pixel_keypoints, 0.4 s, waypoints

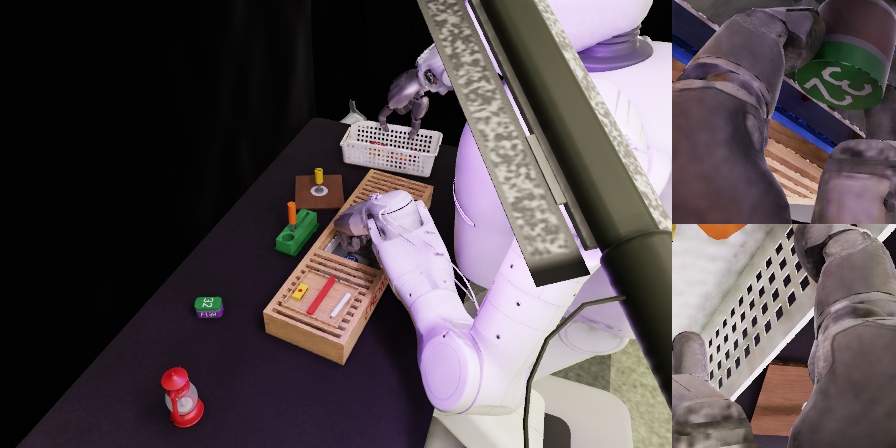R 175 -254 1338, 6 68 73, 87 32 -36, 59, tips -56 -60 202, -53 -131 202, -26 -77 96, -5 -81 91, 14 -87 80. L 65 37 1114, 10 55 83, -89 -32 32, 29, tips -43 77 196, -43 117 196, -22 72 103, -2 75 100, 16 82 88. Camera 804, 1 -75 -66

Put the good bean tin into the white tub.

R566302500550353501579365499i500500500 L527481505523524502536531507t500499500i500499500l500500500
